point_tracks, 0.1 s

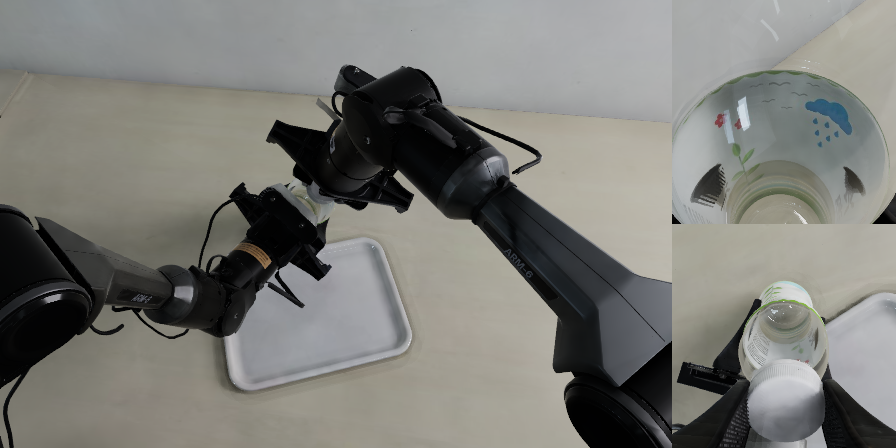R -11 -48 606, -25 17 95, 87 46 15, 39. L -43 -27 730, 44 -55 72, 72 69 9, 60. Camera 702, 0 -55 -83
0: (355.4, 153.3, 0.492)
1: (304.7, 171.8, 0.602)
2: (348.0, 195.3, 0.610)
10: (260.6, 254.1, 0.644)
11: (326.4, 224.2, 0.733)
12: (285.7, 185.1, 0.726)

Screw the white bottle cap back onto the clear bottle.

0: (356.4, 153.1, 0.491)
1: (319.5, 179.2, 0.604)
2: (333.2, 188.9, 0.606)
10: (260.6, 254.1, 0.644)
11: (316.4, 214.7, 0.731)
12: (295.8, 194.8, 0.728)
